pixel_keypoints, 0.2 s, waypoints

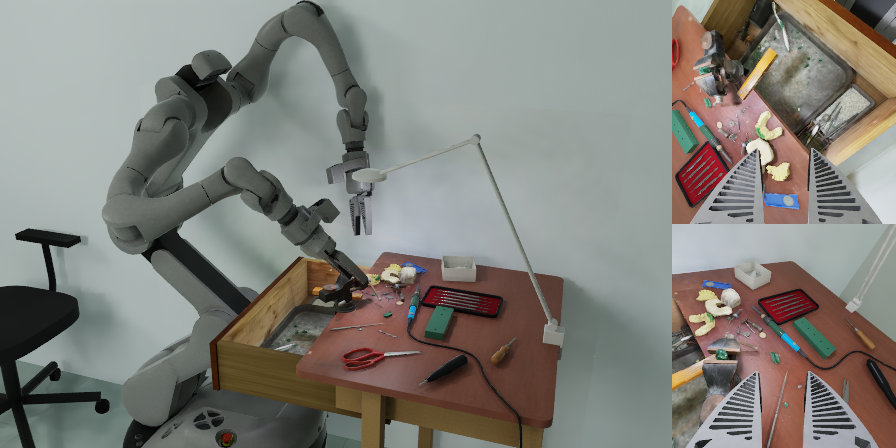R 47 132 1640, 65 62 43, 50 7 -86, 60. L 80 20 1957, 10 100 1, -43 4 90, 62. Camera 822, 0 -94 -34

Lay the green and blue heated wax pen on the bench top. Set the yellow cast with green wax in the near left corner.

R496532496515573499536579497 L524455496520514498533513493
